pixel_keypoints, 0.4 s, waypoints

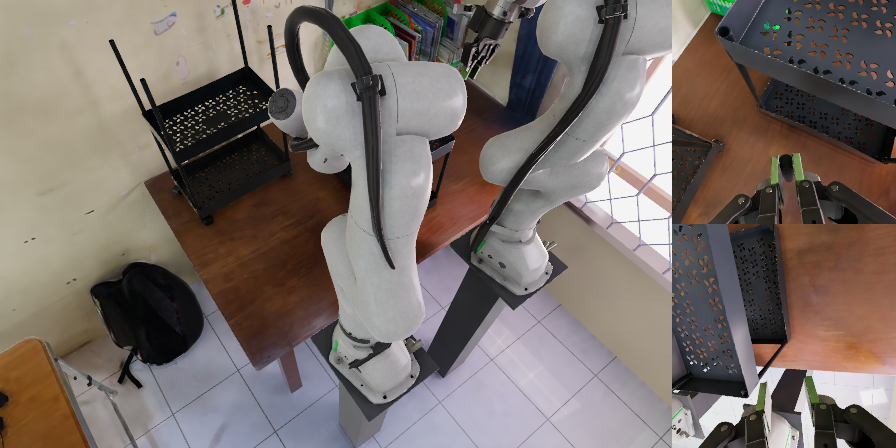R 368 -417 1262, -28 69 67, 76 -27 59, 36. L -29 -236 1277, 24 4 97, 92 30 -25, 14. Camera 1219, -1 -56 -83

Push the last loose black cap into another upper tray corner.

R653215500624278498638276502 L462309520489309506483305505
